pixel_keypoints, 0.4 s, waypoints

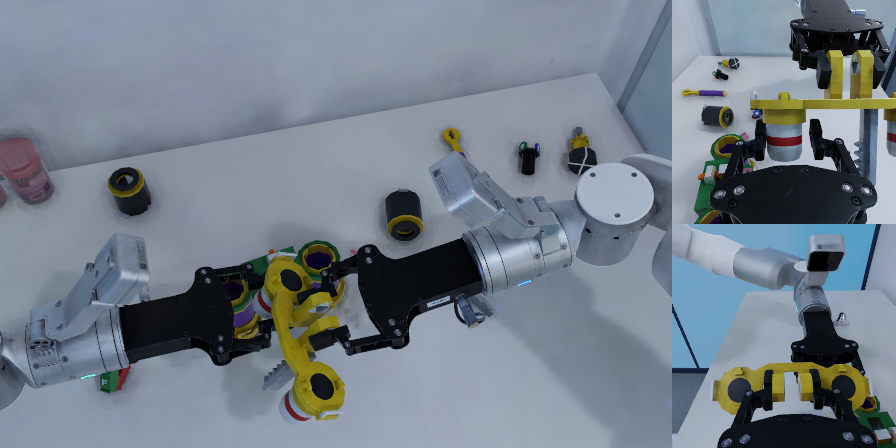R -11 78 586, -95 32 -1, -28 -81 52, 33. L -60 73 644, 95 -19 23, 29 80 -53, 39. Camera 744, 0 -54 -84

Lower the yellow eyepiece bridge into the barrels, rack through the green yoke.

R618571494487648518482618490 L232685470374681483363601475
